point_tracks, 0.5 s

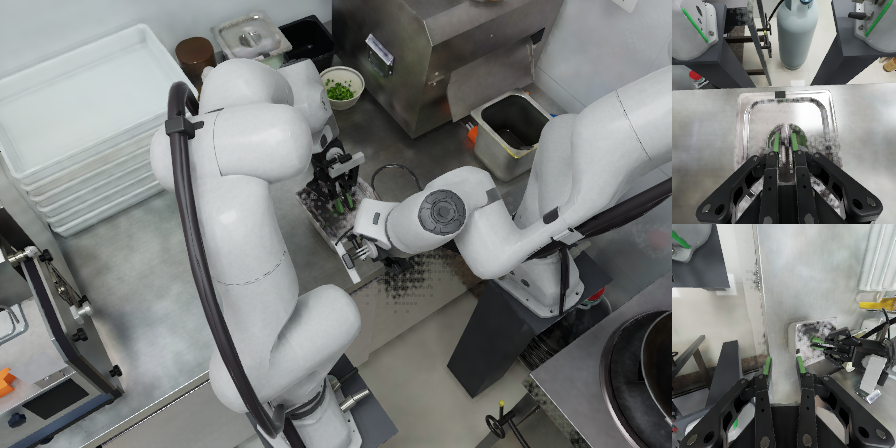R 73 45 1183, -24 18 95, -50 -87 4, 42. L 18 -47 1373, 31 83 47, -83 48 -30, 20. Camera 1233, 0 -53 -85
0: (392.5, 236.5, 1.069)
1: (380.5, 259.8, 1.182)
2: (364.9, 232.8, 1.185)
10: (327.2, 158.4, 1.317)
11: (336.4, 207.9, 1.367)
12: (350.7, 199.8, 1.379)

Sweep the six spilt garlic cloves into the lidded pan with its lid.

0: (392.6, 236.5, 1.069)
1: (380.5, 259.6, 1.182)
2: (365.1, 232.8, 1.185)
10: (323.9, 143.3, 1.285)
11: (333.0, 194.6, 1.335)
12: (348.1, 186.2, 1.347)
